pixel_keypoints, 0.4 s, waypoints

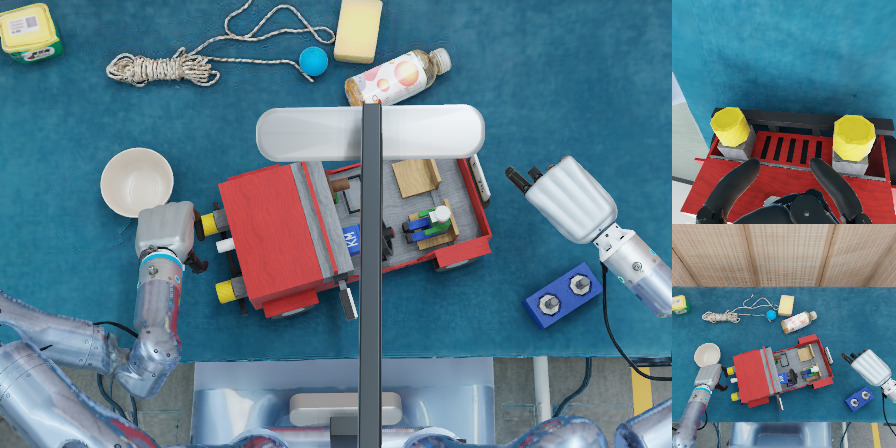R 282 -47 1195, -43 8 90, -72 -63 -29, 72, tips -39 87 128, -52 143 137, -53 87 95, -55 85 65, -70 83 53. L -204 40 1272, 57 28 77, -14 -89 43, 36, tips 22 98 119, 45 123 139, 38 76 82, 48 75 63, 62 70 51. Camera 1346, 0 -25 -97

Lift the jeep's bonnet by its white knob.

R716416509692455508651422517t502504496i500492500 L316510501372522500375566501
